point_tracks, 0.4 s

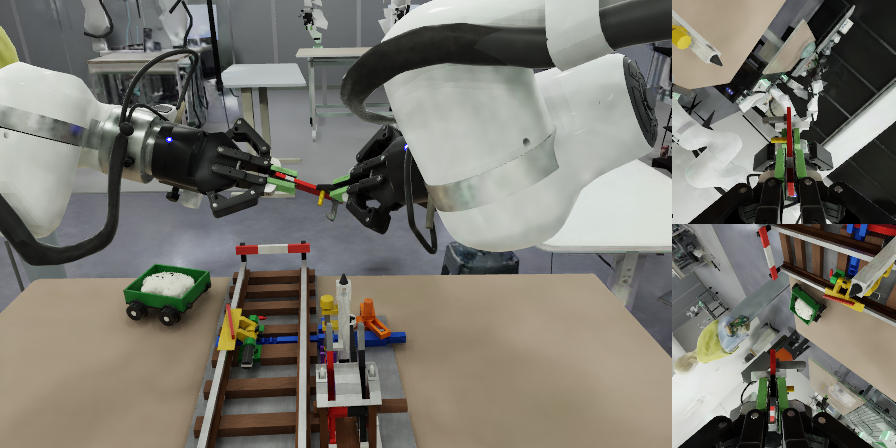R 8 -43 620, -60 13 79, -19 93 -30, 5. L -61 -54 630, 97 23 7, 20 -93 30, 6. Camera 557, -1 -90 -43
0: (412.2, 169.1, 0.525)
1: (344.7, 180.7, 0.623)
2: (340.8, 199.0, 0.616)
10: (194.7, 158.5, 0.621)
11: (290.3, 172.3, 0.634)
12: (285.6, 190.6, 0.626)

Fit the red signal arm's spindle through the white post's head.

0: (411.9, 169.0, 0.525)
1: (345.4, 175.7, 0.625)
2: (339.5, 204.0, 0.613)
10: (194.3, 158.4, 0.621)
11: (289.5, 174.3, 0.633)
12: (285.8, 188.5, 0.627)
